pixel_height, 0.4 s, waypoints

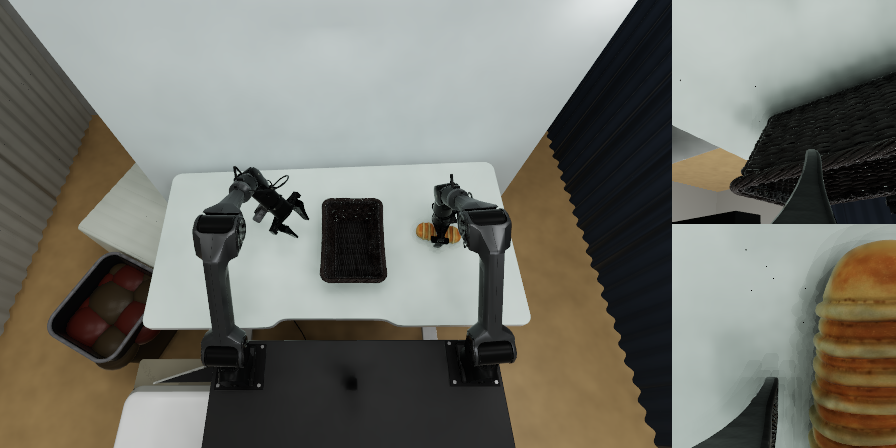R 327 1119 574, 7 100 -2, -15 -1 -99, 99. L -128 1009 538, 53 83 -20, 46 -8 88, 60. Camera 1144, -1 88 47, 100 1 0

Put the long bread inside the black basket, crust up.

R438233017499502500451 L299226134500500500499
